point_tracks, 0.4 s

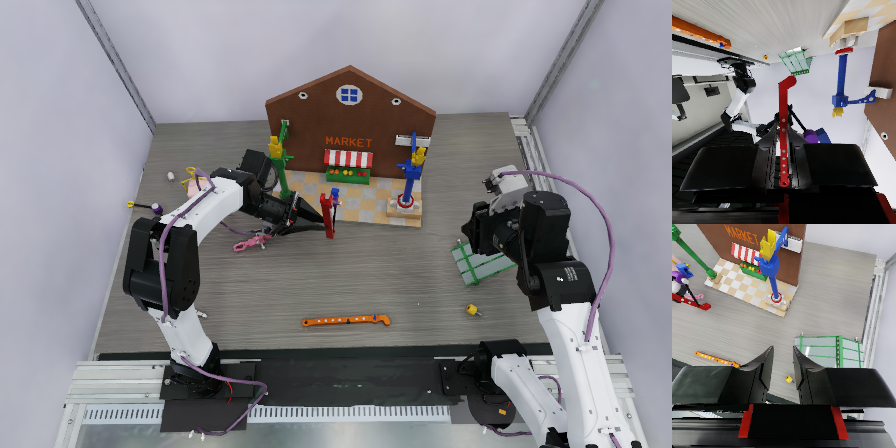R 272 3 825, -27 -44 85, 95 -25 17, 29. L -28 -1 911, 87 36 34, 22 -90 39, 12. Camera 966, -2 -50 -87
0: (511.6, 256.6, 0.722)
1: (462.3, 228.8, 0.821)
2: (484.4, 222.6, 0.829)
10: (272.7, 203.0, 0.870)
11: (324.9, 217.2, 0.917)
12: (321.6, 230.2, 0.904)

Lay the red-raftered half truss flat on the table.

0: (485.9, 251.6, 0.742)
1: (427.0, 226.2, 0.812)
2: (444.4, 213.9, 0.829)
10: (272.7, 202.9, 0.870)
11: (324.3, 219.5, 0.915)
12: (322.2, 227.7, 0.907)
